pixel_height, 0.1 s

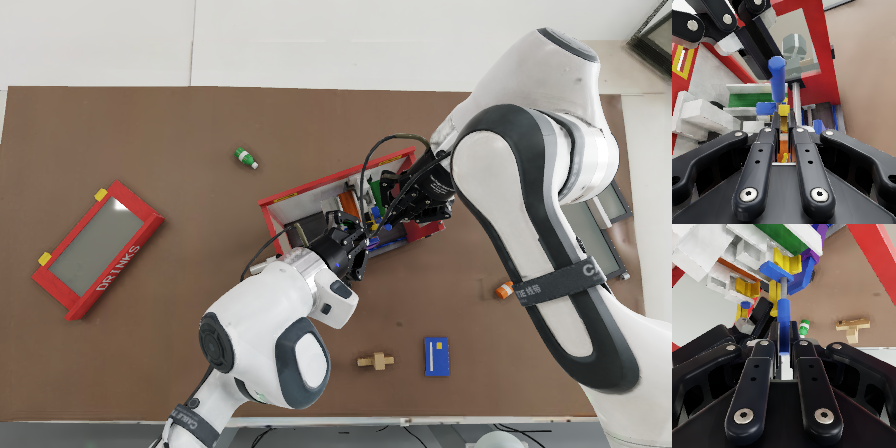R 106 623 99, -39 84 -37, 89 25 -38, 11. L 69 667 88, 58 66 48, 31 36 -88, 9. Camera 890, 2 99 14, 100 -2 0

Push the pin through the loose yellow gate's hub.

R388218252500500500490 L367231223500499500491
